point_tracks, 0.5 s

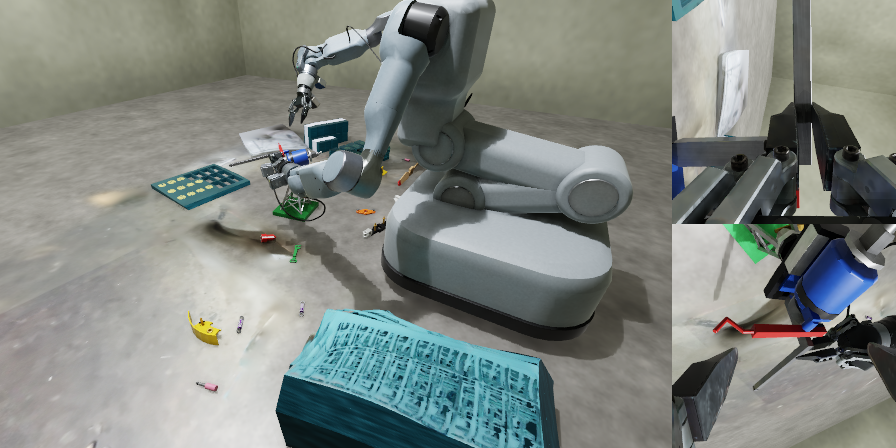R -167 -415 1428, -22 97 -13, 67 6 -74, 81. L -258 -266 1348, -50 -43 75, -15 -81 -57, 10. Camera 770, 1 -84 -54
0: (302.5, 97.0, 1.443)
1: (288.8, 125.5, 1.465)
2: (303.0, 121.7, 1.391)
10: (281.8, 165.4, 1.258)
11: (268.9, 152.5, 1.339)
12: (270.9, 159.5, 1.356)

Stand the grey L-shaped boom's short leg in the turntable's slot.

0: (302.6, 97.0, 1.443)
1: (288.8, 125.6, 1.466)
2: (303.1, 121.7, 1.390)
10: (282.2, 167.9, 1.263)
11: (269.5, 156.1, 1.347)
12: (270.8, 160.8, 1.358)
